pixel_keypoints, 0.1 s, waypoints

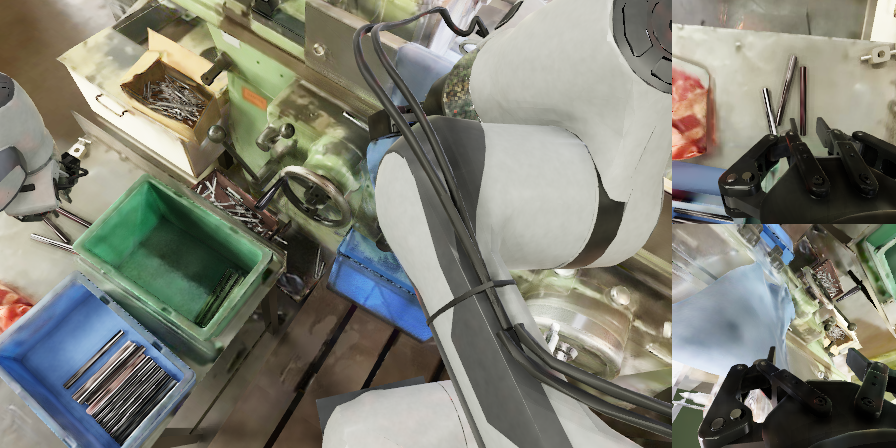R 98 -122 562, -21 -6 97, -97 15 -20, 88. L -501 -35 805, -29 34 89, 44 -78 44, 30. Camera 848, 11 -41 -90

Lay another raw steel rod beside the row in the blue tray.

R623330500618349501535363499 L211440553241461547220495547
